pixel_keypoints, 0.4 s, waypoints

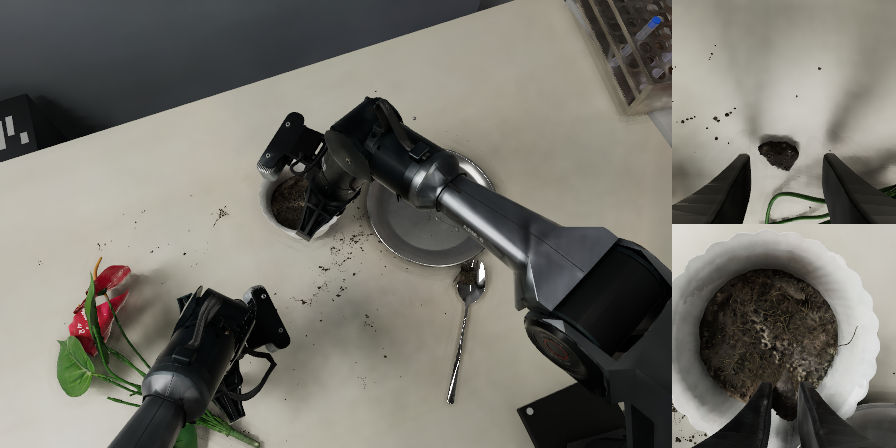R -14 -39 725, -18 21 96, 49 -83 27, 15. L -171 192 701, -26 44 86, 46 84 -28, 41. Camera 749, 0 -38 -92

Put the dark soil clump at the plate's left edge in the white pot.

R507428523482490516499446522 L380688531384752525365687526
